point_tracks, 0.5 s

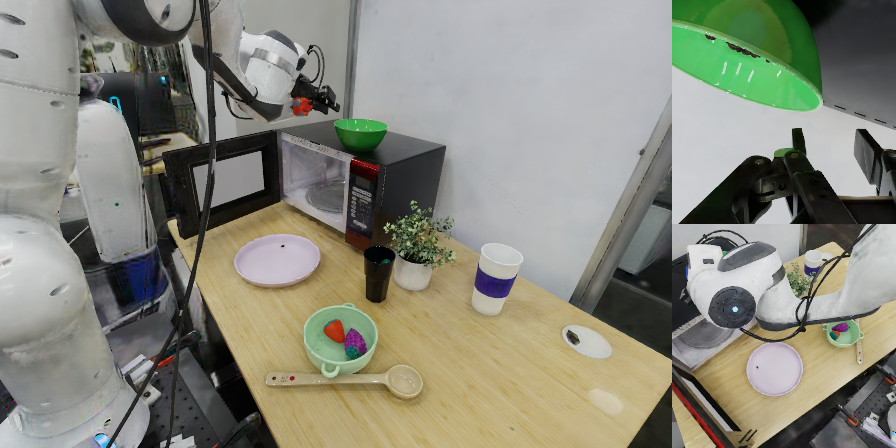R -15 -337 999, 65 17 74, -74 -5 67, 40. Camera 598, 1 -87 -50
0: (300.7, 89.9, 0.911)
1: (338.4, 107.1, 0.979)
2: (323.3, 110.7, 1.020)

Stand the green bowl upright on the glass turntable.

0: (309.9, 100.5, 0.932)
1: (346.2, 116.6, 1.000)
2: (331.2, 119.8, 1.040)
